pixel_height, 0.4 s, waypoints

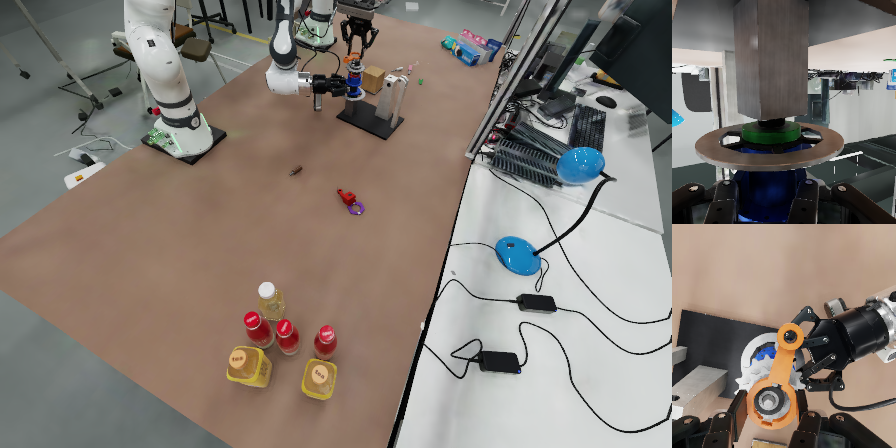R 106 496 1122, -4 100 1, -93 -4 35, 45. L 110 626 1127, 100 0 4, -4 0 100, 40. Camera 767, 5 83 56, 100 -6 0

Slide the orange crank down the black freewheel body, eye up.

R357054266499505496461 L353086141500500500460
